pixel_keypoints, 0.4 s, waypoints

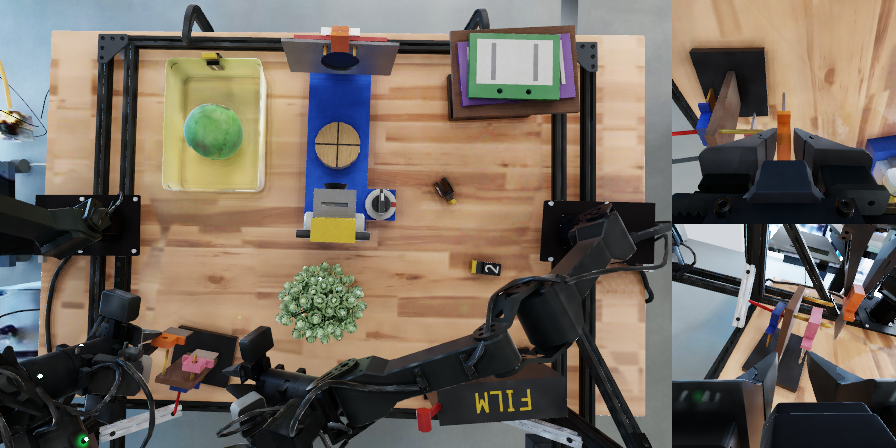R -172 255 600, -87 5 49, -14 -98 -16, 24. L -294 187 584, 33 2 95, 18 -98 -4, 12. Camera 737, -2 -3 -100

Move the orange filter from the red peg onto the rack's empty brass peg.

R455749500399750500394710499 L248710514321663512320680511
